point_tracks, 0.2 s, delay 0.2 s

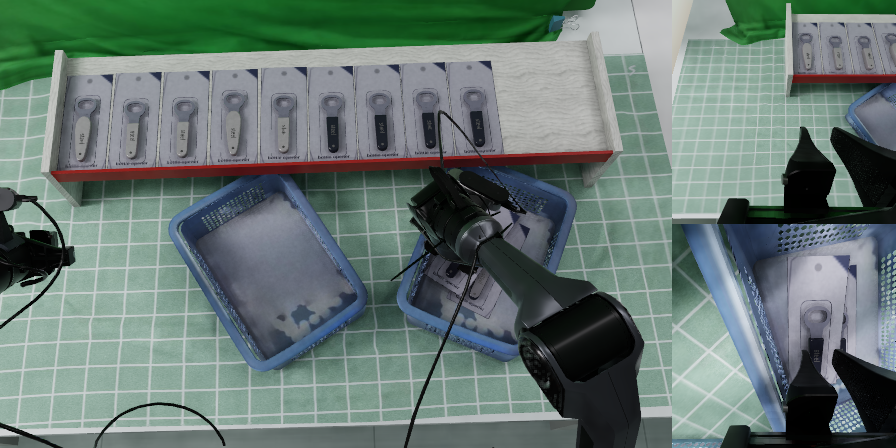R 190 49 1040, 27 34 90, 78 47 -41, 33. L -381 21 875, 0 -23 97, 100 -2 0, 33. Camera 1024, 0 -35 -94
0: (452.6, 230.0, 0.932)
1: (447.3, 248.0, 1.051)
2: (477.1, 265.2, 1.029)
10: (-10.7, 268.2, 0.758)
11: (56.4, 240.5, 0.874)
12: (14.3, 241.2, 0.875)

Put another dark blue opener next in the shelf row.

0: (452.1, 233.8, 0.944)
1: (446.4, 250.1, 1.063)
2: (475.8, 267.2, 1.042)
10: (-10.6, 268.4, 0.758)
11: (56.7, 240.6, 0.875)
12: (14.1, 241.4, 0.875)
